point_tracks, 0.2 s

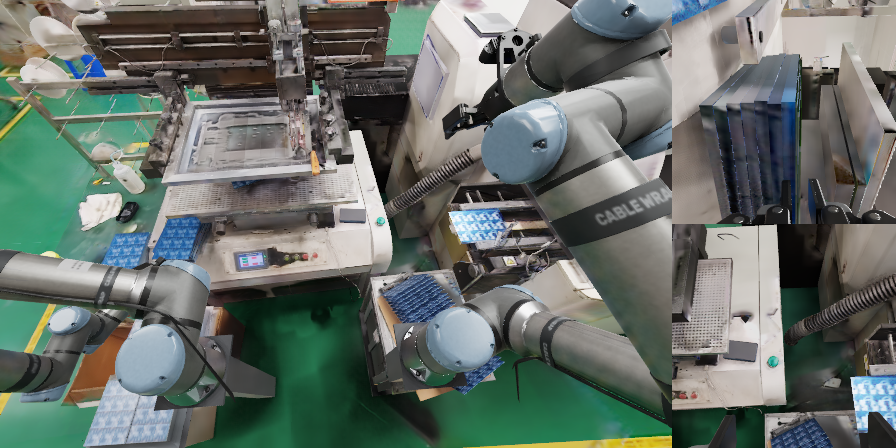R 283 -195 582, -7 11 99, 99 -7 8, 88. L -640 137 978, 37 -72 58, 3 -62 -79, 15. Camera 998, 2 -56 -83
0: (503.6, 103.8, 0.463)
1: (441.8, 135.3, 0.578)
2: (489.1, 133.3, 0.586)
10: (134.8, 290.0, 0.908)
11: (158.9, 259.0, 0.964)
12: (163.6, 263.9, 0.992)

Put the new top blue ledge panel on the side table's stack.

10: (136.4, 287.1, 0.903)
11: (162.7, 257.3, 0.964)
12: (167.4, 263.6, 0.994)
